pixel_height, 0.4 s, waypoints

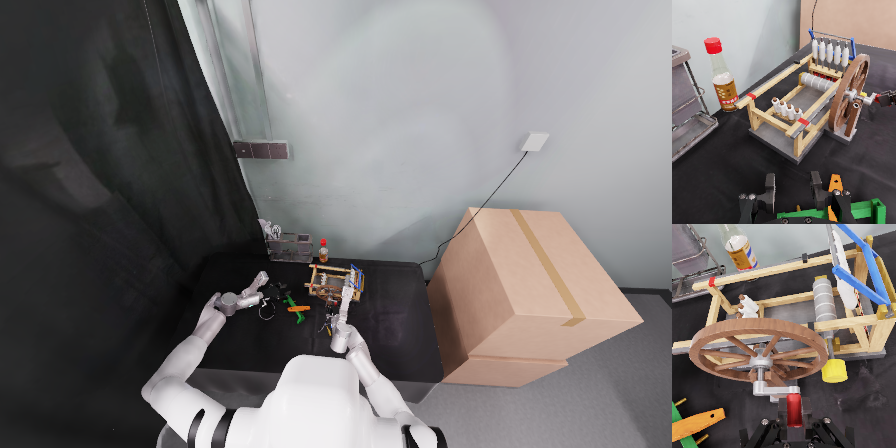R 26 1112 548, -6 62 78, 96 24 -12, 13. L -205 1083 607, 78 38 49, 53 0 -85, 35. Camera 1213, 2 73 69, 100 -3 0

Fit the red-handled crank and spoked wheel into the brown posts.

R336306096500500500487 L285290130500500500501
